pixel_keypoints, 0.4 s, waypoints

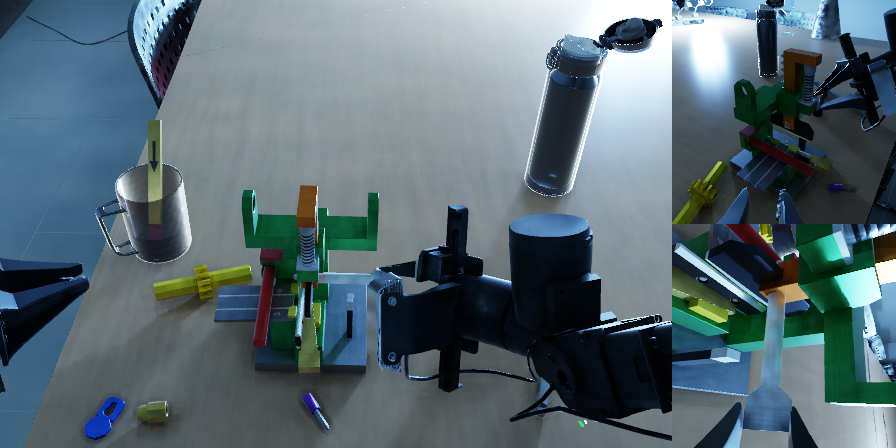R 56 57 691, -68 -15 71, 2 -98 -18, 22. L -215 46 566, 84 -26 48, 53 59 -60, 15. Camera 600, 0 -76 -65

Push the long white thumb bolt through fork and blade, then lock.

R657660509555602500557574500 L101654502235605498225569495
